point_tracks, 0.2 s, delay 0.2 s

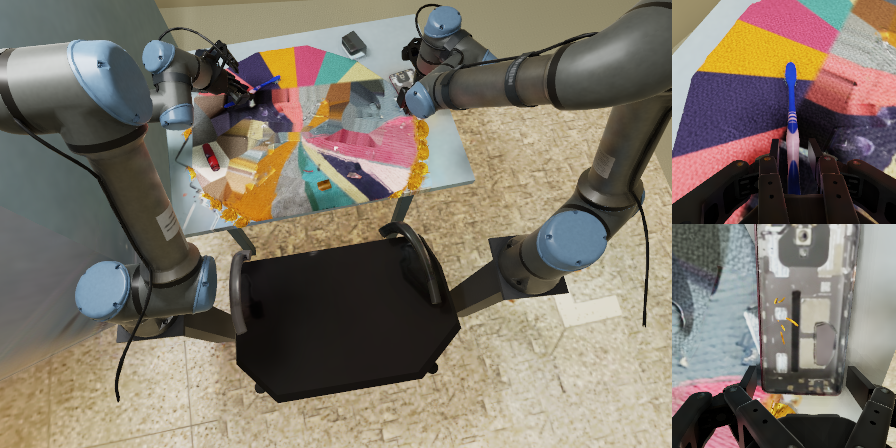R 246 -345 1172, 2 34 94, 93 -35 11, 88. L -263 -390 1178, 48 -3 87, 56 77 -29, 31. Camera 990, -1 -34 -94
0: (427.5, 79.2, 1.059)
1: (402.7, 112.8, 1.166)
2: (435.8, 101.3, 1.178)
10: (217.1, 80.8, 1.073)
11: (251.6, 98.3, 1.171)
12: (243.0, 86.6, 1.185)

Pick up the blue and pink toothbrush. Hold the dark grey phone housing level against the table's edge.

0: (427.5, 79.3, 1.059)
1: (403.9, 112.5, 1.166)
2: (434.8, 101.7, 1.178)
10: (217.2, 80.8, 1.073)
11: (249.0, 94.7, 1.175)
12: (245.6, 90.0, 1.181)
